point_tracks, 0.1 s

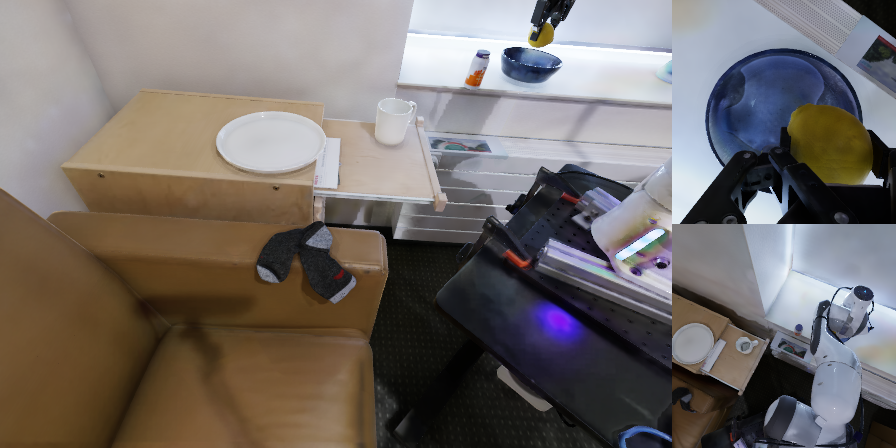R 612 -558 970, -3 70 71, -87 33 -36, 62. Camera 417, 5 -69 -72
0: (562.5, -12.2, 0.885)
1: (550.0, 35.2, 0.985)
2: (532.2, 38.5, 0.955)

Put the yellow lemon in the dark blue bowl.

0: (556.8, -1.7, 0.929)
1: (540.4, 43.3, 1.023)
2: (531.9, 45.0, 1.007)
